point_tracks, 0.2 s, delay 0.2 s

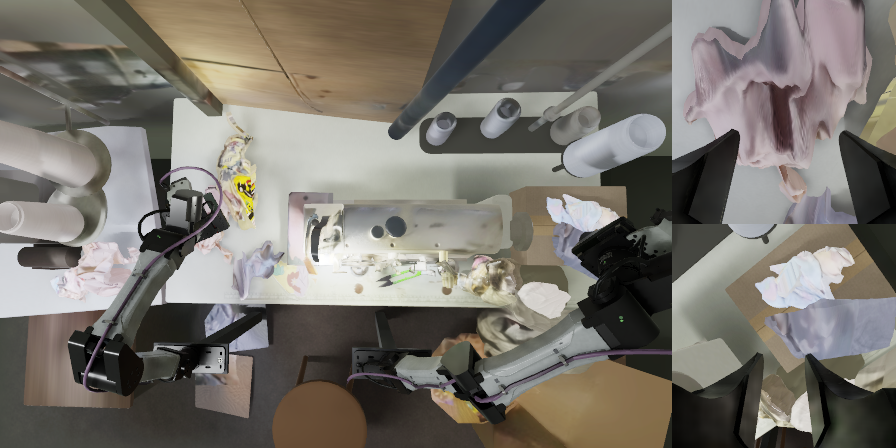R 493 33 735, 43 -53 73, 80 60 -3, 34. L -347 1 1044, -13 -32 94, 92 -38 -1, 81. Camera 1068, -7 -7 -100
0: (600.1, 281.8, 0.647)
1: (584.0, 232.9, 0.736)
2: (607.3, 250.2, 0.734)
10: (198.3, 240.2, 0.931)
11: (224.8, 217.1, 1.043)
12: (190.3, 231.5, 1.044)

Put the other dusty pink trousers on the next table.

0: (609.5, 295.0, 0.616)
1: (596.4, 239.8, 0.698)
2: (622.8, 257.4, 0.694)
10: (199.2, 238.3, 0.941)
11: (226.3, 215.3, 1.052)
12: (192.2, 229.4, 1.055)
